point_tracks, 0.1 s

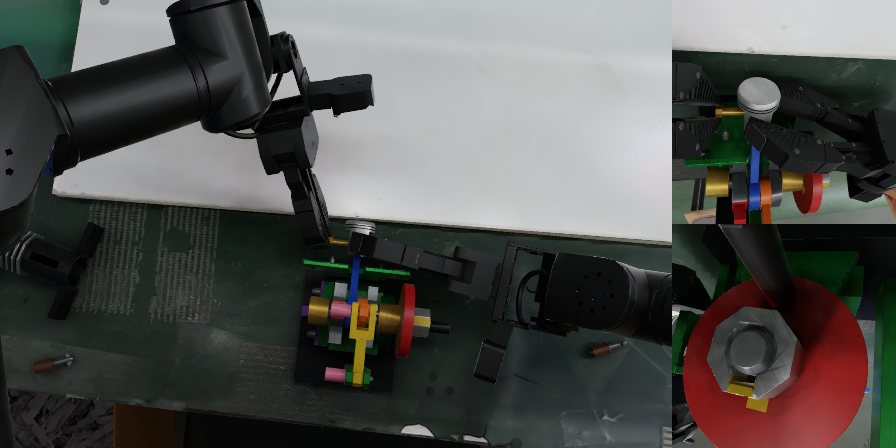R 34 27 864, -93 -24 29, -26 -12 -96, 40. L -22 17 864, 23 80 55, -9 58 -81, 11. Camera 893, 0 -19 -98
0: (452.0, 268.7, 0.830)
1: (367.0, 247.0, 0.893)
2: (356.6, 242.9, 0.835)
10: (294.7, 158.5, 0.798)
11: (318.2, 244.6, 0.851)
12: (320.8, 230.3, 0.877)

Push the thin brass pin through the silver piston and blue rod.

0: (451.9, 268.9, 0.830)
1: (363.6, 245.9, 0.874)
2: (360.1, 244.6, 0.855)
10: (300.3, 159.1, 0.798)
11: (324.0, 242.5, 0.856)
12: (325.5, 233.3, 0.872)
